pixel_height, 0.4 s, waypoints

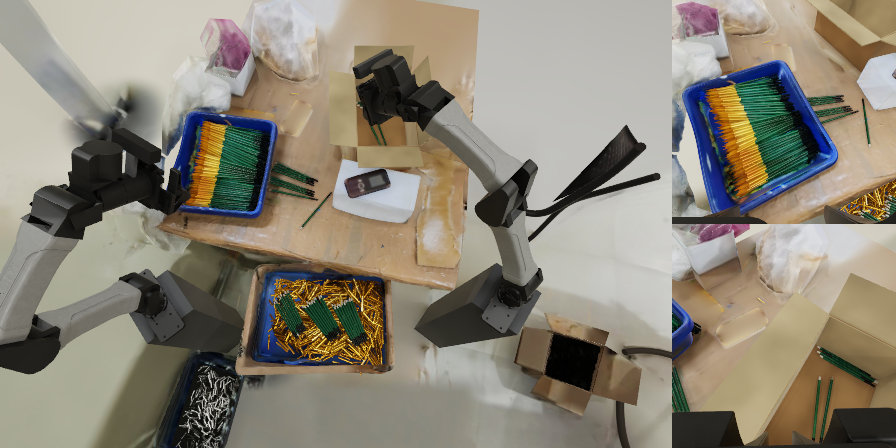R 91 777 605, -40 66 63, 83 -2 56, 20. L -360 735 367, 39 66 64, 86 0 -52, 73. Camera 1000, 1 93 36, 100 -1 0

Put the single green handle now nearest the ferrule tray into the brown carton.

R354133242505441501499 L173190265500500500501
